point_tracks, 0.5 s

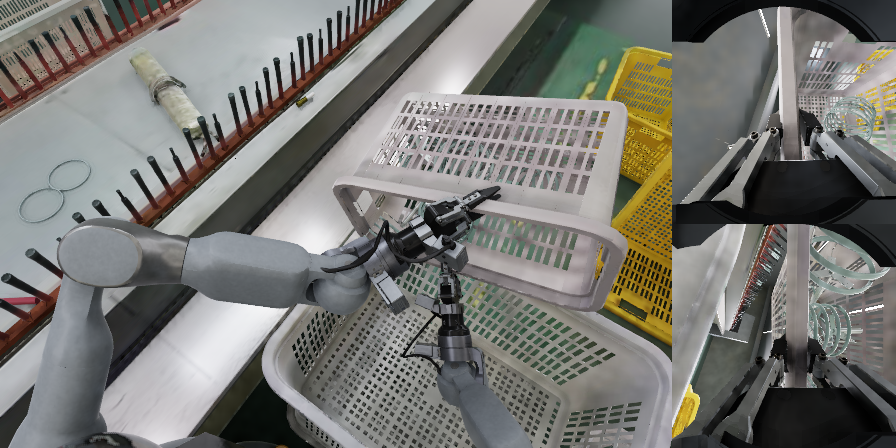R 260 65 954, -4 -98 20, -48 -16 -86, 21. L 256 -48 657, 86 -50 -5, 37 55 75, 22. Camera 1078, 0 -54 -84
0: (451.0, 303.5, 0.930)
1: (448.2, 252.5, 0.972)
2: (444.1, 250.8, 0.937)
10: (429.5, 232.0, 0.663)
11: (495.0, 202.3, 0.673)
12: (493.1, 186.7, 0.641)

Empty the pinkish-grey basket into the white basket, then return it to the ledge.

0: (458.0, 291.5, 0.948)
1: (455.7, 240.2, 0.962)
2: (453.1, 240.4, 0.945)
10: (428.1, 245.5, 0.663)
11: (495.7, 210.0, 0.648)
12: (493.9, 204.1, 0.632)
